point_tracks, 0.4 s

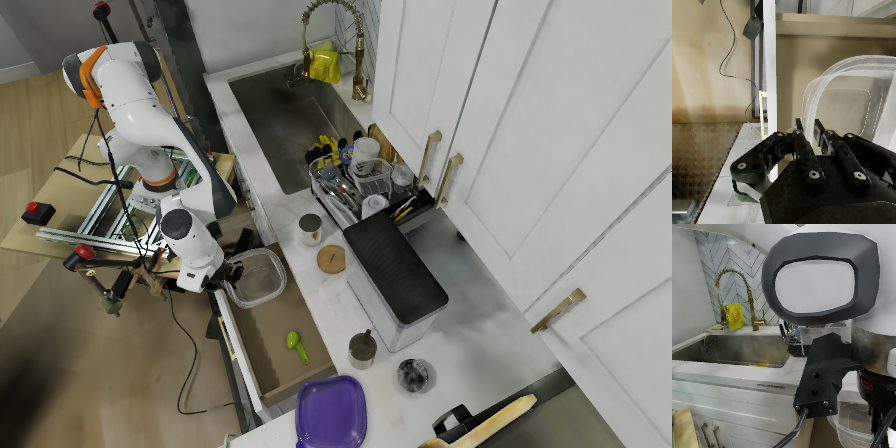R -303 179 1148, 10 53 84, 89 -42 15, 18. Camera 1092, -1 -56 -83
0: (214.5, 268.5, 1.047)
1: (223.4, 289.7, 1.145)
2: (235.7, 283.8, 1.151)

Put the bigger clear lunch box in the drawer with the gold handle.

0: (219.0, 276.2, 1.085)
1: (230.1, 294.3, 1.185)
2: (236.4, 291.2, 1.188)
